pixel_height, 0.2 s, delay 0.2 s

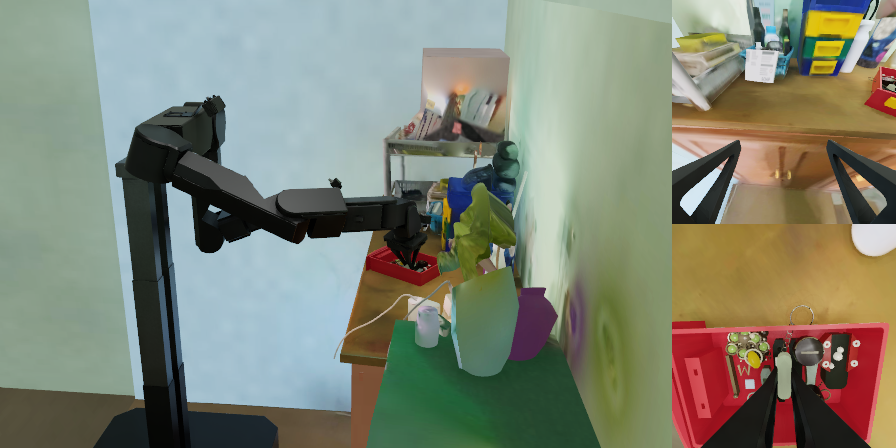R 198 734 1701, 17 97 19, 74 0 -68, 14. L 51 720 2008, 93 35 -8, -8 -2 -100, 99. Camera 761, 0 34 94, 100 0 0

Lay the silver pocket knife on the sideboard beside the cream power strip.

R411259042500500500490 L352220041
